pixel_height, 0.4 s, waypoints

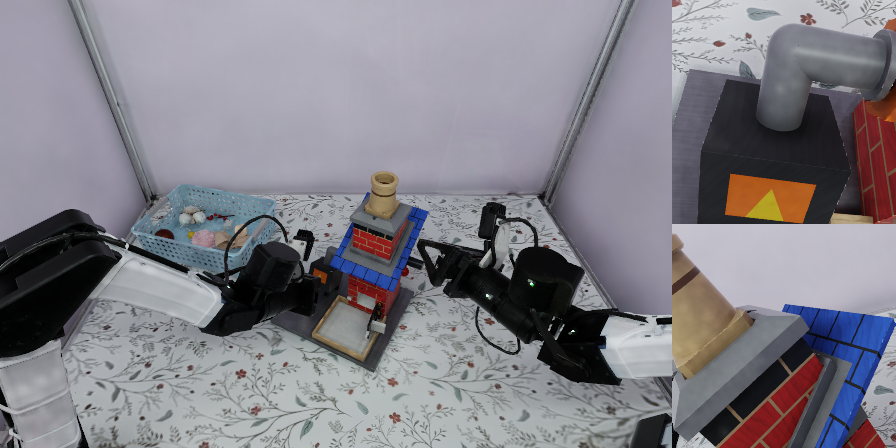R 162 447 470, -52 7 85, 75 52 42, 61. L -49 594 525, 46 54 70, 88 -17 -44, 0. Camera 678, 0 64 77, 100 1 0

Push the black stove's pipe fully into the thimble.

R436249232500500500501 L316288060494500503500
